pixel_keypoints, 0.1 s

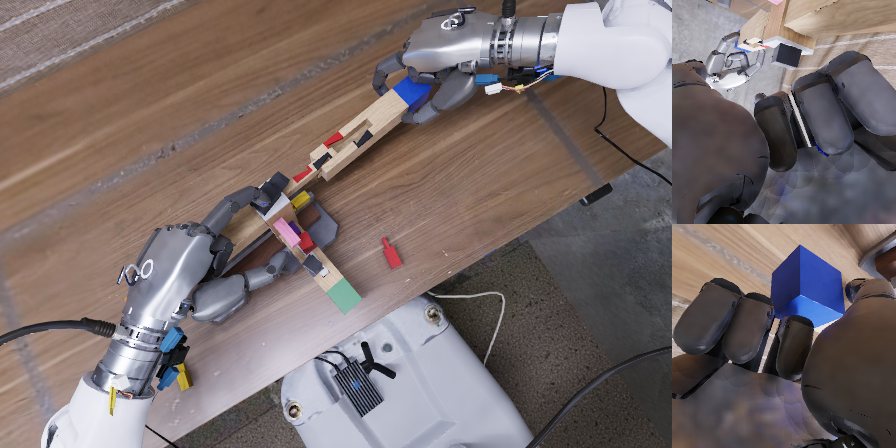R 91 -173 630, -40 47 79, 61 78 -15, 34, tips -24 -142 237, -20 -181 236, -4 -138 138, 19 -142 130, 32 -145 124. L -79 10 506, 75 -27 60, -31 -95 -4, 55, tips -55 136 231, -52 199 232, -18 138 131, 4 142 127, 22 144 123. Camera 768, 0 -21 -98

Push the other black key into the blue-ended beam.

R606233500553324496561338503t500500500i500500500 L334563500423465500445561501t500500500i500500500l500500500
